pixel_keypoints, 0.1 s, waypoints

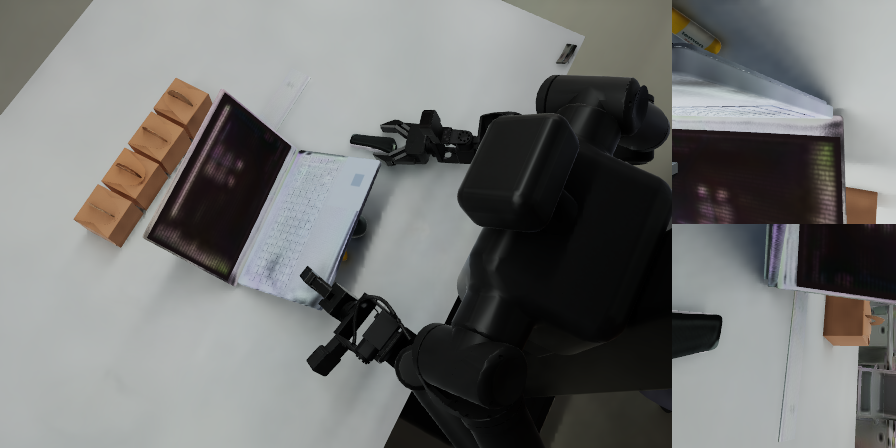R 108 -199 1428, -91 -11 41, 24 -93 29, 69. L -41 115 1214, -56 -43 71, -55 -45 -71, 63. Camera 1325, 0 -30 -95

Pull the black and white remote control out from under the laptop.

R592382500540405499548352501 L513629500469572502490593499
